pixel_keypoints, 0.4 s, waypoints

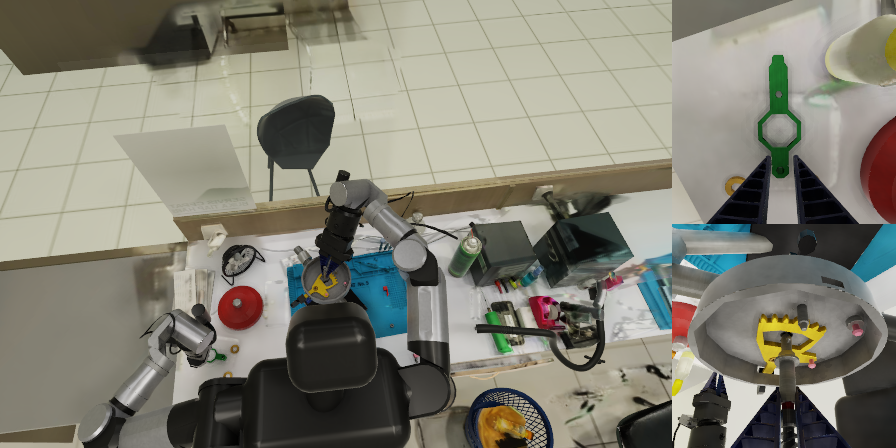R -31 150 1164, -26 81 52, 84 46 -29, 13. L -415 415 1231, -14 48 87, 16 -85 50, 21. Camera 1323, -2 -51 -86

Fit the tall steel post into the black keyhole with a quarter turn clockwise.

R500528505488572503493576506 L367678500375678502371701498
